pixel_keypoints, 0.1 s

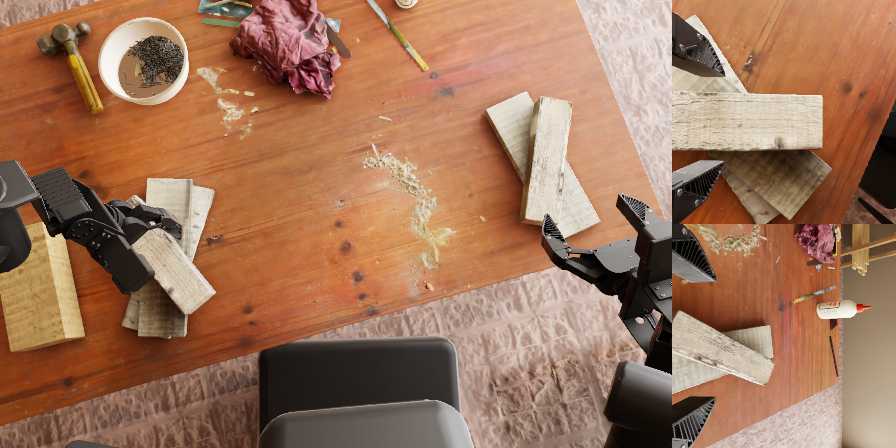R 374 -36 780, -16 -69 70, 96 -26 -4, 108. L -313 49 896, 18 31 93, -75 65 -7, 86. Camera 945, -4 -17 -98

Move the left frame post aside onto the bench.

L289515516302576513351515514
